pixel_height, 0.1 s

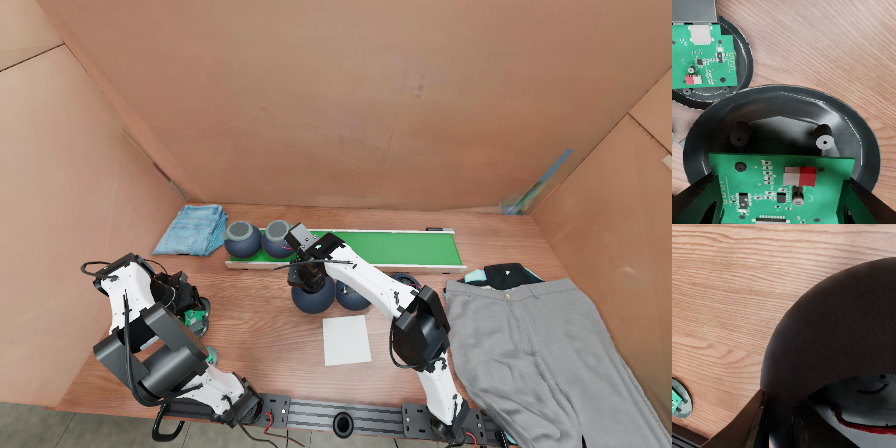R -119 686 349, -40 91 9, 92 40 3, 13. L -412 706 274, 19 98 7, 88 -20 44, 56. Camera 850, -1 76 65, 100 1 0

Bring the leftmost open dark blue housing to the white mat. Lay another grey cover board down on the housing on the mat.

R304287172503521499487 L207309152507499483489
